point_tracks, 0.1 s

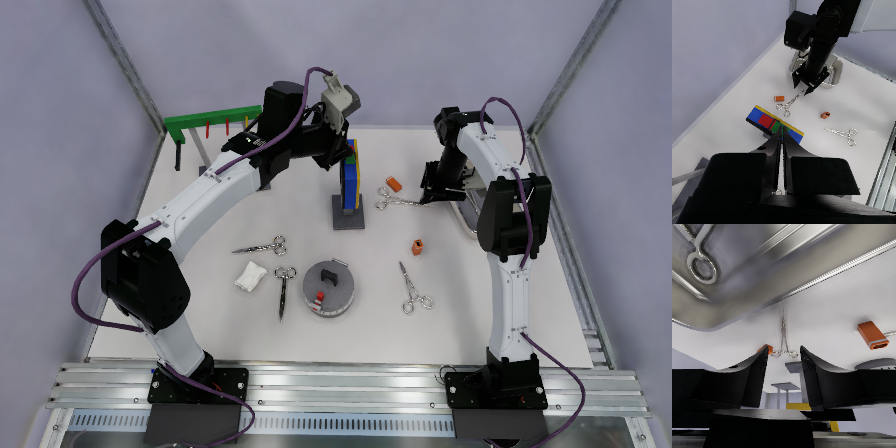R 237 -81 981, 0 52 85, -19 84 -51, 49. L 27 -154 773, 77 -22 60, 55 71 -44, 0. Camera 854, -1 -52 -85
0: (436.0, 163.1, 0.879)
1: (426.6, 183.1, 0.999)
2: (424.9, 204.0, 0.963)
10: (301.1, 156.3, 0.701)
11: (351.5, 152.7, 0.768)
12: (346.1, 146.7, 0.777)

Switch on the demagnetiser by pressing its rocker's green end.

0: (436.3, 162.6, 0.877)
1: (426.9, 182.4, 0.997)
2: (425.3, 203.0, 0.963)
10: (302.2, 160.8, 0.714)
11: (351.9, 156.4, 0.781)
12: (346.5, 150.4, 0.789)
